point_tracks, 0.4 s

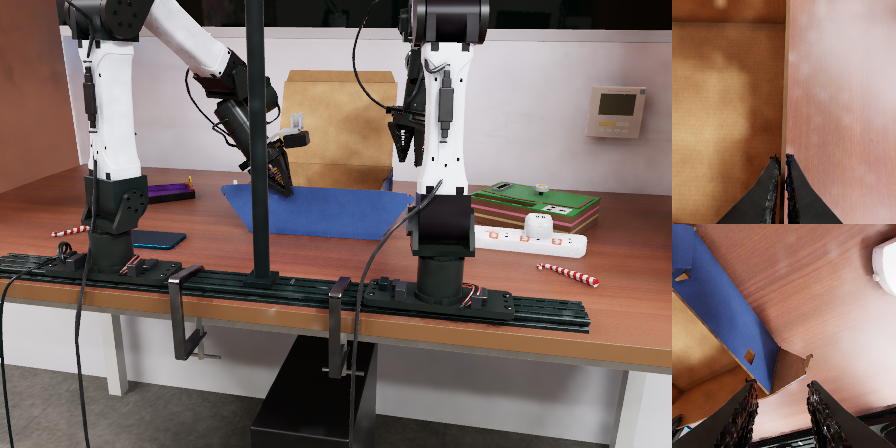R 139 -122 1074, -11 95 31, 73 28 -62, 30. L -92 -64 1093, 56 81 16, -19 31 -93, 3. Camera 367, 1 -95 -31
0: (420.8, 91.9, 1.037)
1: (400.1, 155.0, 1.090)
2: (422.2, 160.7, 1.059)
10: (249.6, 136.7, 1.074)
11: (285.3, 191.4, 1.082)
12: (288.5, 188.4, 1.103)

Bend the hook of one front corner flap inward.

0: (439.5, 100.8, 1.042)
1: (411.6, 162.4, 1.085)
2: (429.5, 168.6, 1.045)
10: (249.0, 139.1, 1.073)
11: (283.9, 194.3, 1.081)
12: (286.8, 191.8, 1.099)
